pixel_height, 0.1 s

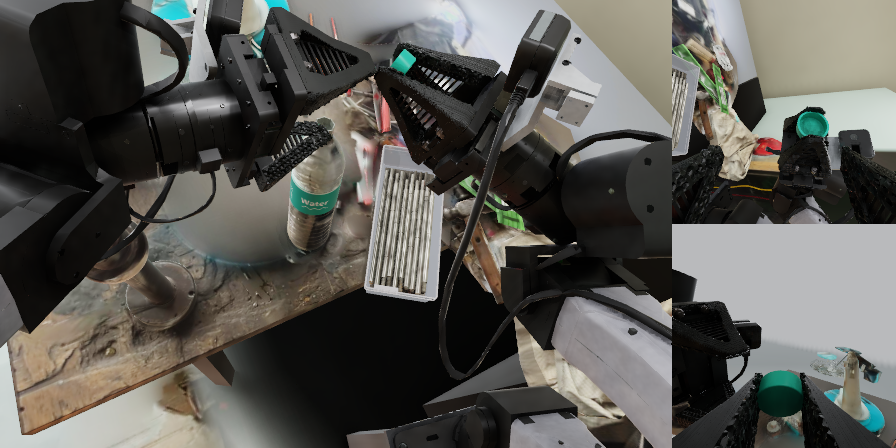R 80 242 261, -83 -25 50, 52 -3 85, 30. L 32 264 241, 87 19 45, 25 -97 -7, 94. Camera 680, 11 89 45, 99 -12 0

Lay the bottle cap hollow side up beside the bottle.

R396075431497499501470 L336078443506501497500
